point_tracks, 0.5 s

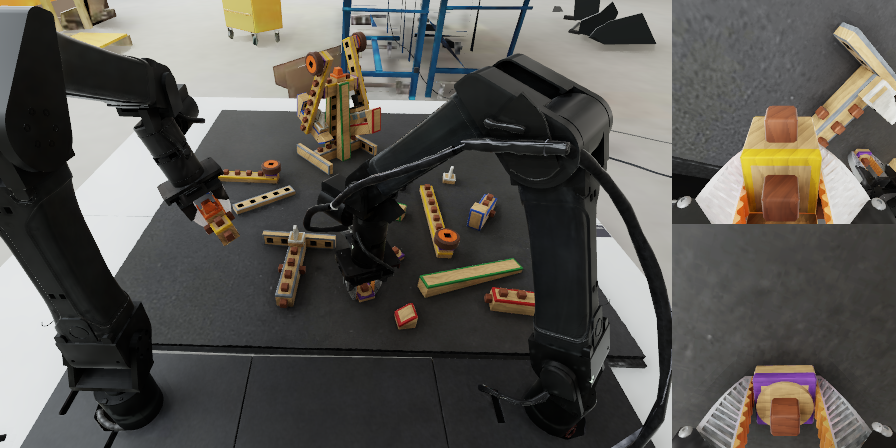R 54 125 693, 0 77 64, 95 -20 25, 35. L -219 -14 656, 29 72 63, 79 -55 27, 31. Camera 557, 1 -77 -64
0: (368.3, 243.7, 0.616)
1: (351.1, 293.2, 0.686)
2: (377.6, 286.2, 0.700)
10: (177.3, 160.9, 0.581)
11: (227.1, 208.6, 0.662)
12: (202.1, 223.9, 0.649)

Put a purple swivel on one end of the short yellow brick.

0: (369.1, 236.0, 0.605)
1: (355.3, 286.3, 0.677)
2: (374.9, 281.2, 0.687)
10: (177.3, 160.7, 0.580)
11: (224.2, 210.3, 0.661)
12: (205.1, 222.0, 0.650)
